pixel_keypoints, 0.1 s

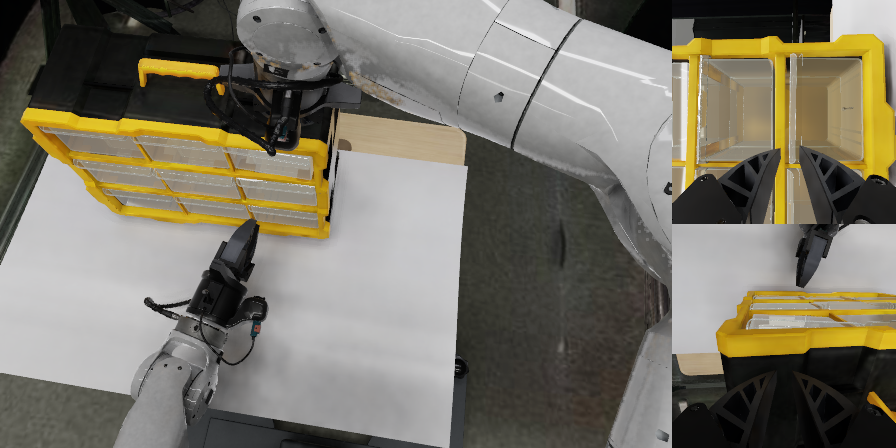R -56 -135 615, -12 19 97, -98 -15 -9, 14. L -134 6 798, 37 -87 33, 1 36 93, 26. Camera 844, 0 -38 -93

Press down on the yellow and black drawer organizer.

R458266504470343504439335503 L359610475394505467385492457
